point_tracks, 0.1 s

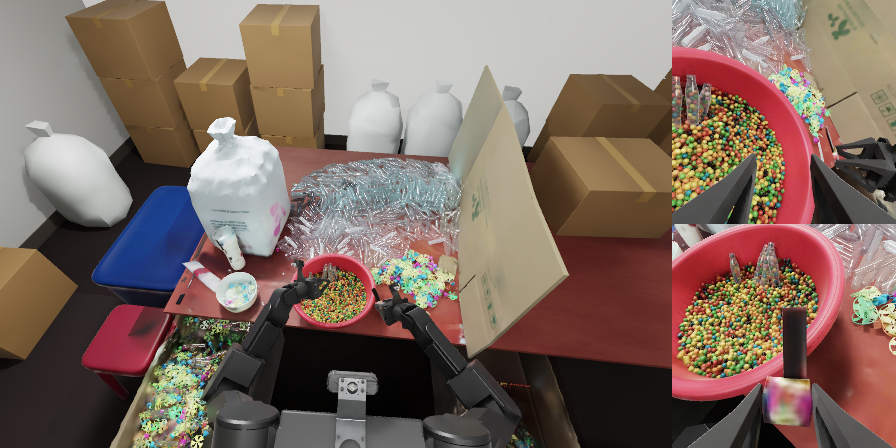R 165 294 1156, -53 -5 85, 83 -25 50, 35. L -44 208 1133, 73 -17 66, 65 -10 -75, 39. Camera 1206, 0 -68 -74
0: (404.7, 314.3, 1.054)
1: (375.6, 307.5, 1.142)
2: (386.9, 301.9, 1.169)
10: (296.3, 292.6, 1.054)
11: (329.0, 282.4, 1.110)
12: (318.7, 281.8, 1.155)

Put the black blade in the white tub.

0: (395.2, 308.8, 1.051)
1: (369.4, 298.6, 1.143)
2: (373.5, 296.4, 1.154)
10: (299.1, 294.1, 1.061)
11: (331.9, 282.5, 1.111)
12: (322.5, 283.0, 1.159)
